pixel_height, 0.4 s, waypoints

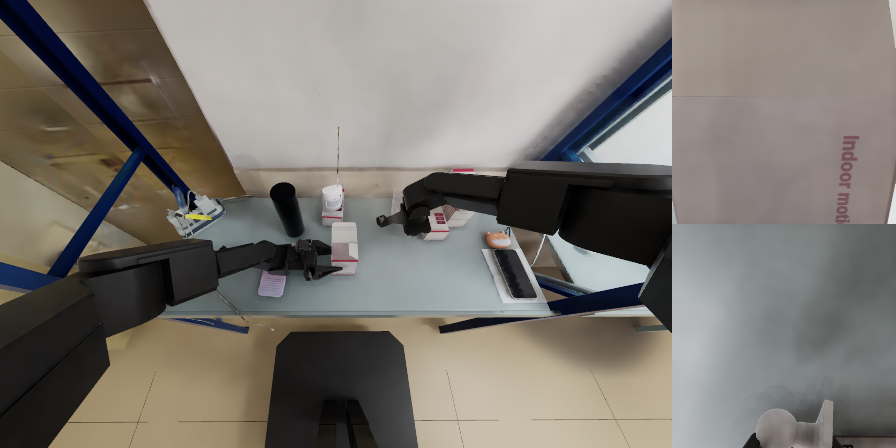R 246 589 325, 26 97 1, -3 0 100, 20. L 9 564 218, 100 1 1, 1 0 -100, 47. Base. Camera 627, 0 86 51, 100 0 0

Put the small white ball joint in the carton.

R414231041500501501495 L338261061500500501498 B500500500
